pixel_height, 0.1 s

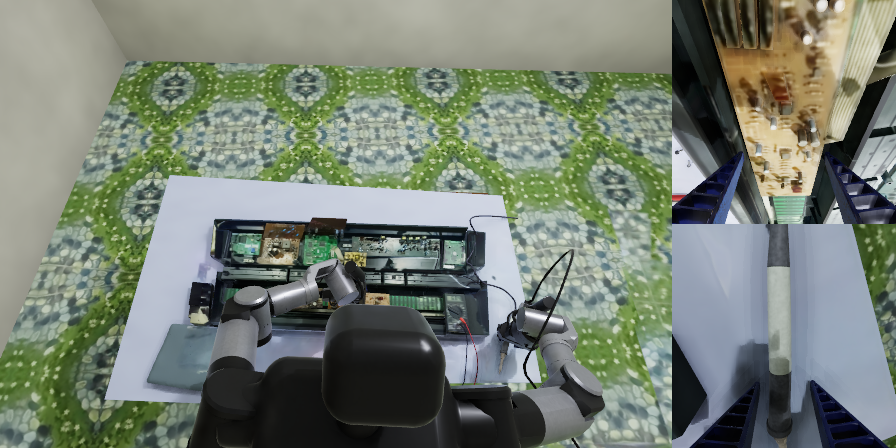R 581 1299 215, 8 99 6, 91 -5 -42, 46. L 96 1255 343, 28 96 5, 8 -8 99, 74. Camera 1318, 0 89 46, 100 0 0

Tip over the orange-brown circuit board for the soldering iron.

R513341063500500500501 L361299105500500500501
